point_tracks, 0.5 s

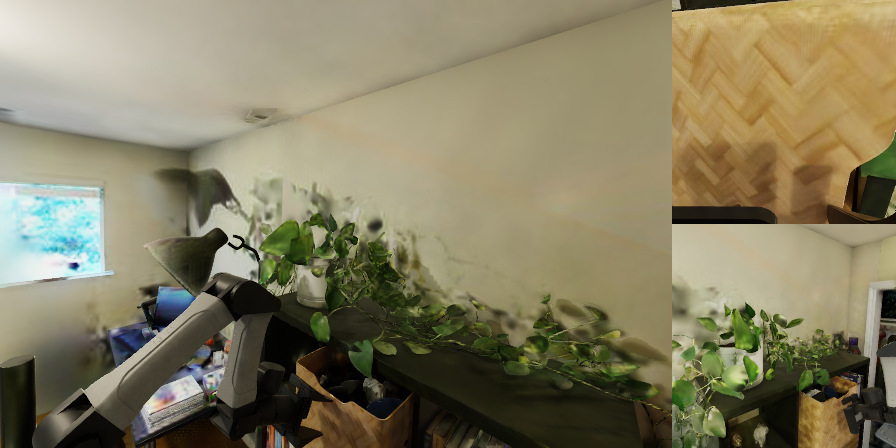R -31 483 674, 64 40 65, 32 -91 25, 74. Camera 417, 4 -100 -6
0: (287.3, 420.4, 0.595)
1: (317.3, 437.6, 0.662)
2: (329.8, 396.7, 0.685)

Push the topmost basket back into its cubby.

0: (297.0, 413.4, 0.621)
1: (323.5, 429.6, 0.691)
2: (335.5, 390.9, 0.715)
